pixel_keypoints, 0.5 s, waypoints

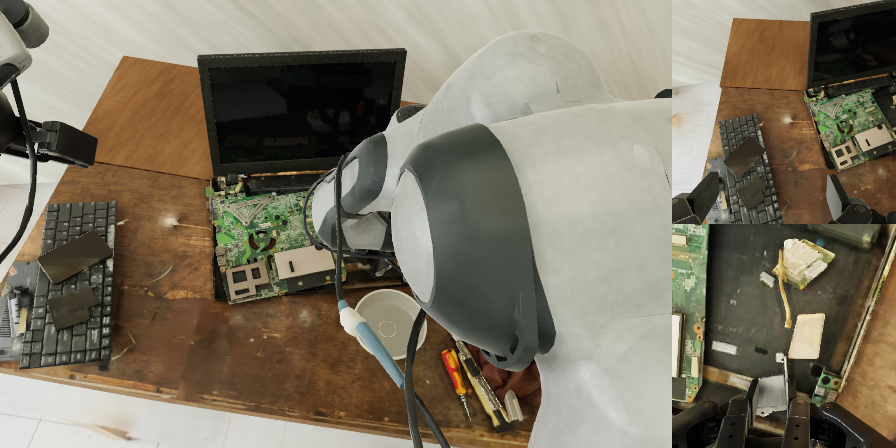R 79 65 959, -8 55 83, 92 -28 27, 28. L -303 -73 571, 0 9 100, 99 13 -1, 89. Camera 845, 8 -55 -83

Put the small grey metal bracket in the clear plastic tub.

R560492457543554466554549458
